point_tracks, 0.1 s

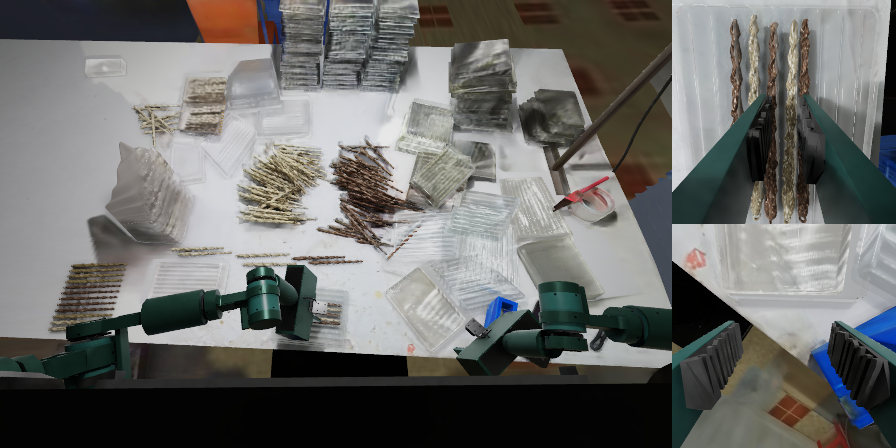R 311 278 744, -8 35 93, 80 -54 27, 60. L -52 235 826, 28 46 84, -10 88 -46, 18. Base. Camera 874, -1 -46 -89
0: (498.7, 343.5, 0.632)
1: (458.1, 354.6, 0.733)
2: (481.5, 332.6, 0.754)
10: (298.2, 302.9, 0.726)
11: (314.9, 322.3, 0.818)
12: (316.8, 307.5, 0.835)
base: (0.000, 0.000, 0.000)

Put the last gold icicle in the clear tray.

0: (498.6, 343.6, 0.632)
1: (458.0, 354.7, 0.733)
2: (481.6, 332.6, 0.754)
10: (298.0, 302.3, 0.706)
11: (315.3, 322.0, 0.798)
12: (317.3, 307.8, 0.814)
